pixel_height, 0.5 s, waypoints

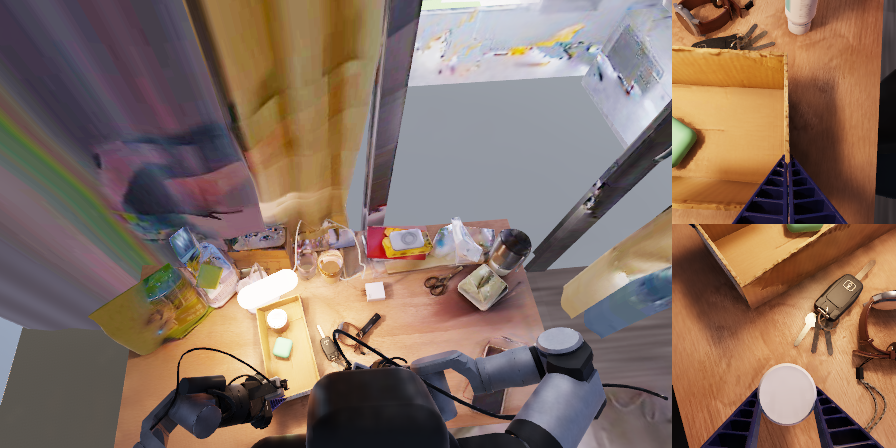R 42 1171 183, -56 81 17, 29 0 96, 42. L -158 1170 145, 62 76 19, 30 0 -95, 3. Camera 1235, -2 87 49, 100 2 0

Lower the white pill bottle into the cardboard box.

R360379115500500500458 L283398066500500500497
